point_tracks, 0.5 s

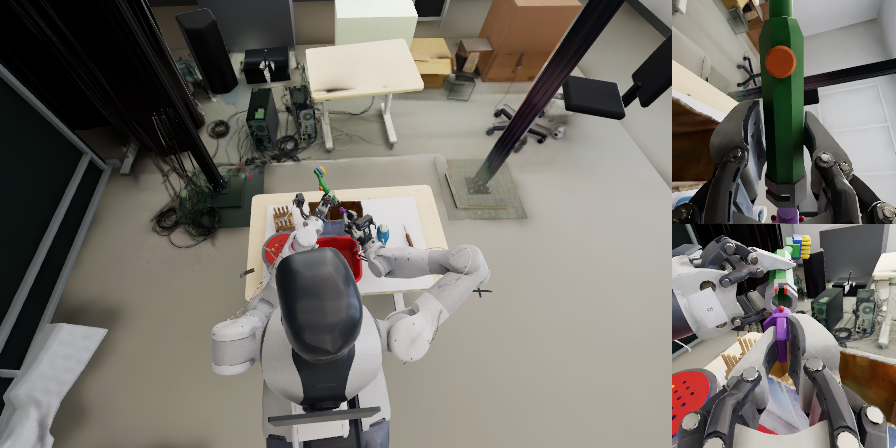R 37 -40 1176, -59 -78 22, 78 -47 42, 7. L -19 -122 1203, 39 -77 50, 24 -44 -87, 28. Camera 1294, 0 -49 -87
0: (363.4, 237.6, 1.150)
1: (342.6, 215.7, 1.171)
2: (347.7, 212.6, 1.182)
10: (319.0, 216.3, 1.143)
11: (332.7, 191.1, 1.182)
12: (330.0, 197.3, 1.224)

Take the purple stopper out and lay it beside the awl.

0: (388.0, 220.1, 1.171)
1: (362.6, 208.2, 1.221)
2: (365.4, 204.9, 1.228)
10: (306.5, 208.9, 1.179)
11: (324.7, 193.3, 1.247)
12: (322.4, 195.2, 1.262)
